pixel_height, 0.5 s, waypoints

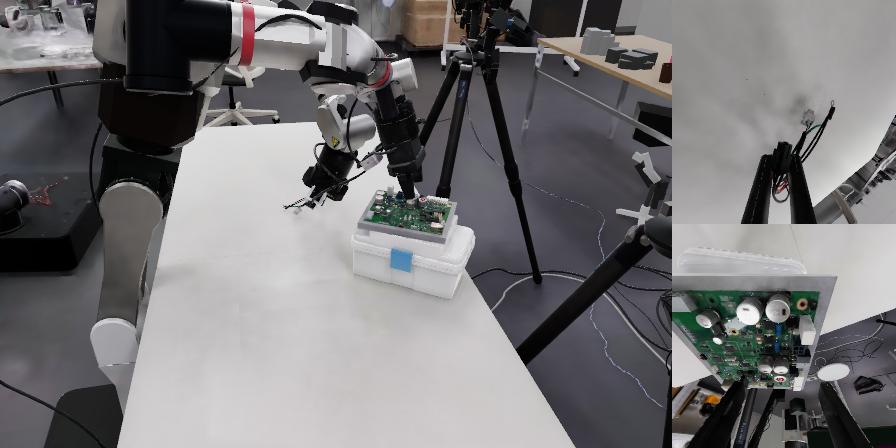R 178 546 1089, 31 95 -11, 34 0 94, 76. L -47 692 1298, -33 90 27, -88 -40 25, 14. Camera 749, 0 51 86, 100 0 0

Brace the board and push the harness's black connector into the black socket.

R415190190500499500501 L319202044500500500486
